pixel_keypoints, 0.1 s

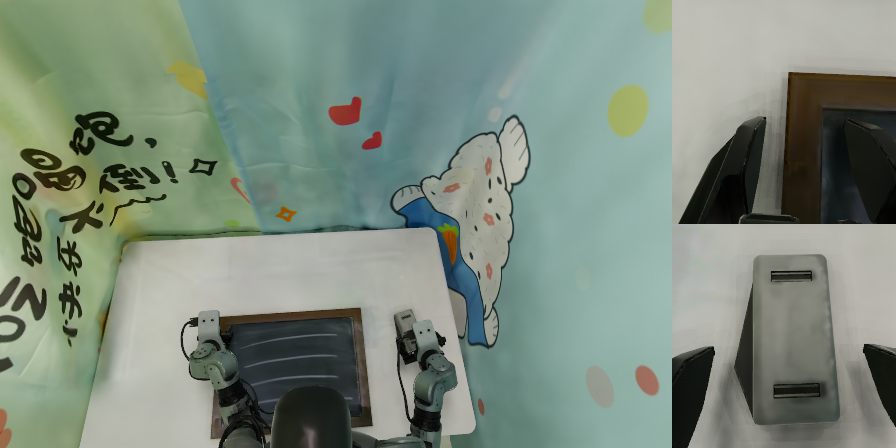R 208 301 1006, -19 -23 95, 96 -23 14, 82. L -312 287 1018, -6 -17 98, 100 -7 5, 45. Camera 1066, 2 -47 -88

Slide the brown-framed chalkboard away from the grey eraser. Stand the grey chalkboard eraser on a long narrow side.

R595706514558675513592660513 L376692514398658512377660512
